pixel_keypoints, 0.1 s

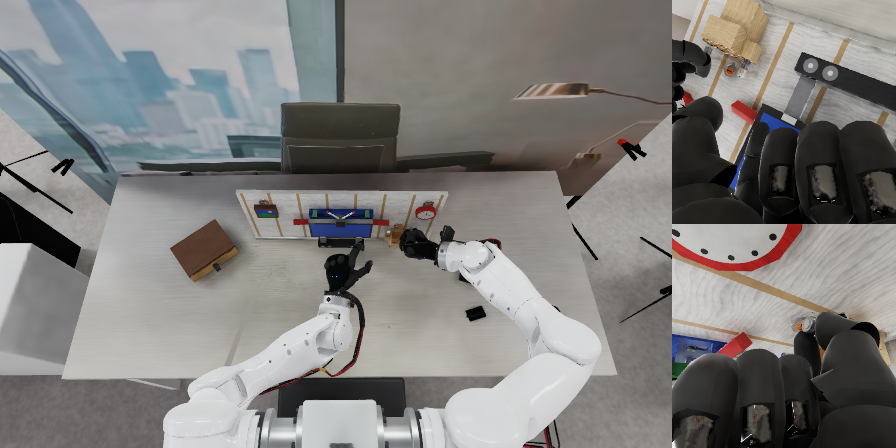R 227 28 1229, 1 -48 88, 100 -3 -3, 6, tips -10 -140 187, -3 -150 184, -19 -118 105, -9 -115 98, 5 -116 88. L 85 94 1175, 83 -30 47, -45 -86 25, 32, tips -23 135 201, -15 170 194, -13 122 113, 1 121 103, 13 122 91. Camera 1233, -2 -45 -89

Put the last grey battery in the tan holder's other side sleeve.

R584545502571514502577513502t500500500i500499500m500500500 L495570500524534501534562499t500500500i501499500r500500500l500500500
